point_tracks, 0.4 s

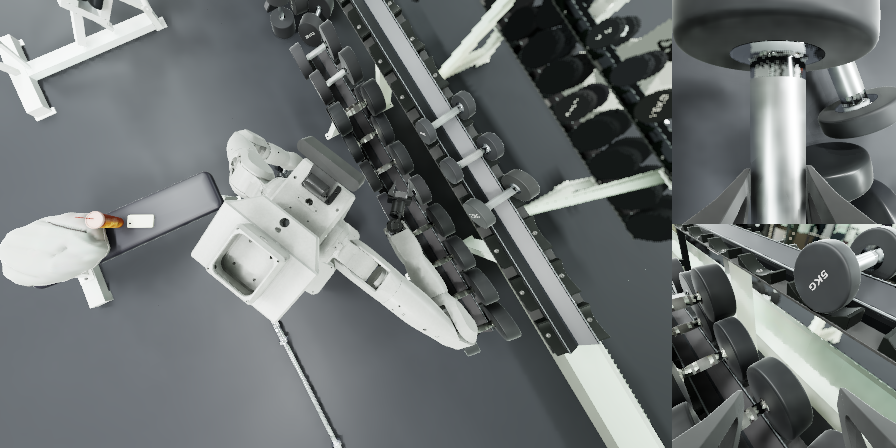R 303 -184 1000, 22 -96 19, 96 17 -23, 57. L -331 -314 1593, -49 32 81, -84 -43 -34, 33. Base. Camera 1708, 4 -10 -99
0: (397.7, 208.5, 0.977)
1: (393.5, 182.8, 1.009)
2: (410.7, 185.0, 0.992)
10: (296.4, 172.7, 1.496)
11: (287.4, 179.3, 1.584)
12: (294.0, 182.9, 1.602)
base: (0.000, 0.000, 0.000)

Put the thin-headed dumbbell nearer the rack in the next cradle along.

0: (397.7, 208.5, 0.977)
1: (393.3, 182.8, 1.009)
2: (410.8, 185.1, 0.992)
10: (296.2, 172.1, 1.494)
11: (289.1, 179.8, 1.587)
12: (291.6, 181.2, 1.593)
